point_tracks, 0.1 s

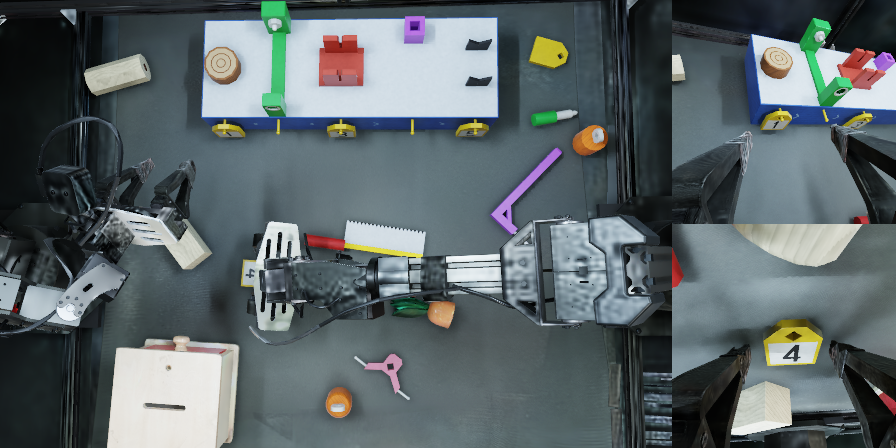R -121 77 860, -34 5 94, -9 99 -8, 60. L -221 -75 723, 33 -79 51, 90 9 -44, 61. Camera 868, -6 -8 -99
0: (276.8, 276.4, 0.747)
1: (261.3, 247.5, 0.864)
2: (256.0, 299.0, 0.857)
10: (119.2, 240.8, 0.662)
11: (191.7, 168.1, 0.706)
12: (144.6, 165.4, 0.741)

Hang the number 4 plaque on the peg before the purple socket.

0: (277.4, 277.2, 0.747)
1: (260.8, 257.8, 0.862)
2: (257.7, 290.2, 0.858)
10: (119.2, 240.9, 0.662)
11: (191.7, 168.1, 0.706)
12: (144.5, 165.5, 0.741)
